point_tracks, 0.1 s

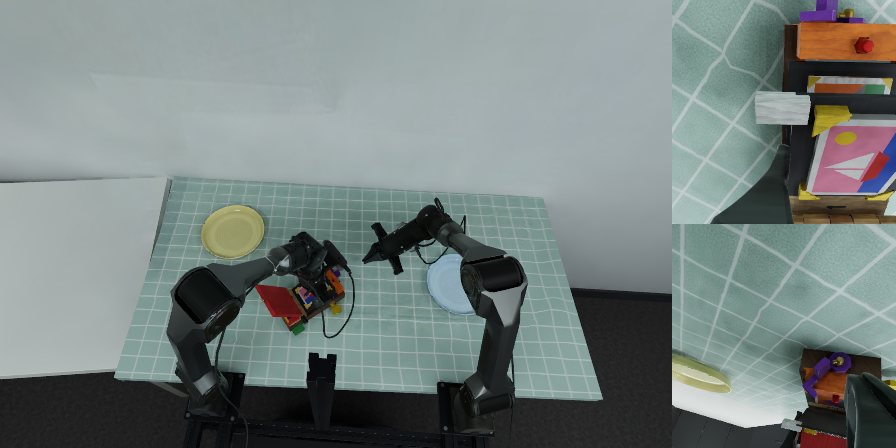R 87 97 1058, -65 48 59, 40 87 -27, 0. L -60 169 1015, -1 52 86, 55 72 -43, 80. Camera 1025, 3 -53 -85
0: (401.3, 239.5, 0.988)
1: (366.7, 256.5, 1.061)
2: (369.8, 263.2, 1.056)
10: (310.7, 270.0, 0.913)
11: (323.3, 304.8, 0.994)
12: (303.1, 274.4, 1.037)

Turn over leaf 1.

0: (401.3, 239.6, 0.988)
1: (366.7, 256.5, 1.061)
2: (369.8, 263.1, 1.056)
10: (302.1, 272.5, 0.898)
11: (320.1, 304.3, 0.983)
12: (300.4, 274.1, 1.025)
